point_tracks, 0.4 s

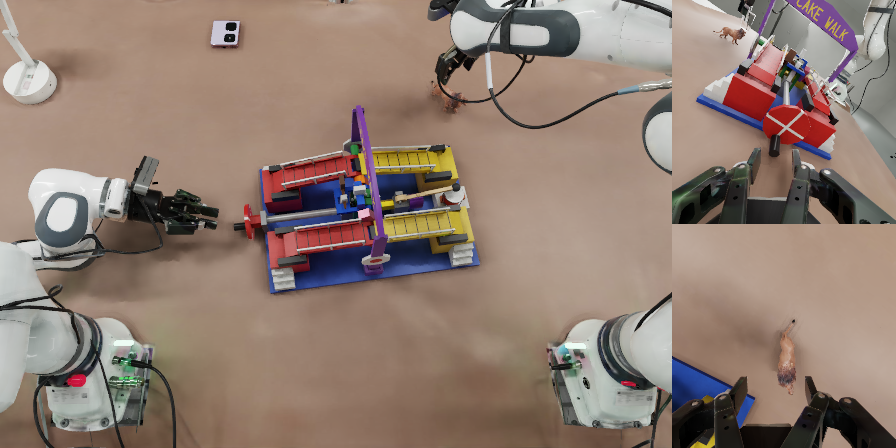R 281 -352 1081, -4 33 94, 81 -54 23, 68. L -278 -10 1039, 94 20 29, 11 61 -78, 38. Camera 1027, -1 -35 -94
0: (472.5, 36.8, 0.968)
1: (441.8, 82.4, 1.071)
2: (470.2, 64.7, 1.091)
10: (156.3, 208.3, 1.004)
11: (211.1, 227.4, 1.016)
12: (213.6, 211.8, 1.062)

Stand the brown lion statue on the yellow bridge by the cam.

0: (472.8, 39.4, 0.982)
1: (444.5, 85.0, 1.086)
2: (473.3, 67.6, 1.103)
10: (156.2, 208.4, 1.005)
11: (211.0, 227.4, 1.017)
12: (213.5, 211.9, 1.062)
